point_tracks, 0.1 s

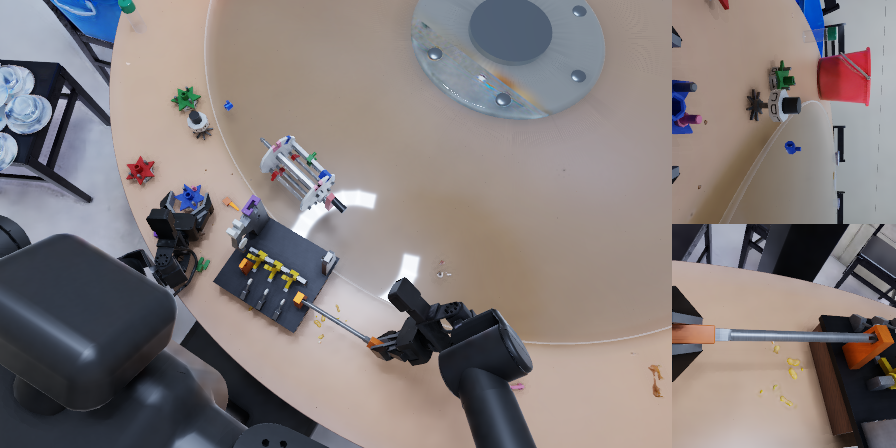R 94 257 860, -64 36 68, 44 -55 71, 14. L -369 -74 1045, 4 -84 54, 100 4 -1, 83. Camera 1010, 0 -30 -95
0: (426.2, 337.1, 0.778)
1: (378.1, 353.6, 0.848)
2: (384.0, 341.1, 0.872)
10: (179.1, 235.2, 0.980)
11: (210.9, 195.7, 1.045)
12: (170.6, 194.0, 1.046)

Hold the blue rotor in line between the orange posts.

0: (426.3, 337.2, 0.778)
1: (379.4, 351.0, 0.853)
2: (382.9, 343.7, 0.867)
10: (175.1, 232.1, 0.958)
11: (199.5, 191.4, 1.023)
12: (174.9, 190.5, 1.023)
